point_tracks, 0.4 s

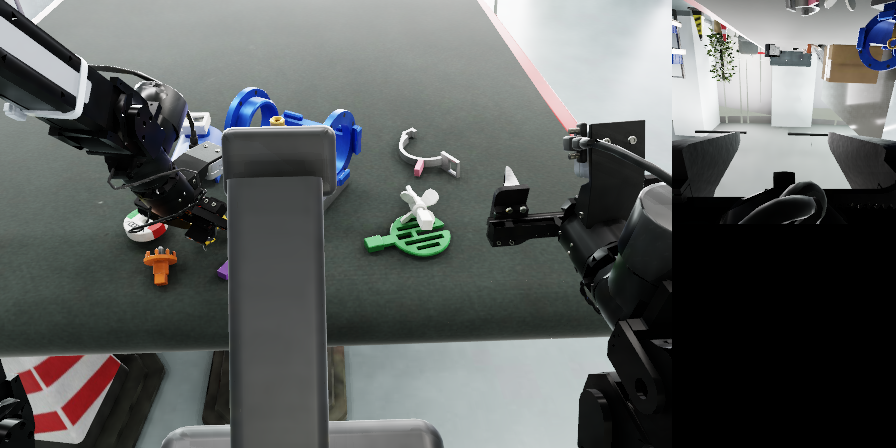R 216 -51 508, -6 -64 77, -100 8 -2, 85. L -191 9 714, 16 45 88, -87 -36 35, 38. Camera 507, -1 -75 -66
0: (608.2, 254.9, 0.416)
1: (603.2, 168.7, 0.509)
2: (499.3, 177.0, 0.508)
10: (160.5, 186.6, 0.609)
11: (184.5, 223.3, 0.724)
12: (216.5, 238.4, 0.704)

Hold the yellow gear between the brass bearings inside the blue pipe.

0: (608.2, 254.9, 0.416)
1: (603.3, 168.6, 0.509)
2: (499.3, 176.9, 0.508)
10: (162.7, 191.4, 0.615)
11: (197.4, 231.6, 0.723)
12: (208.3, 236.7, 0.716)
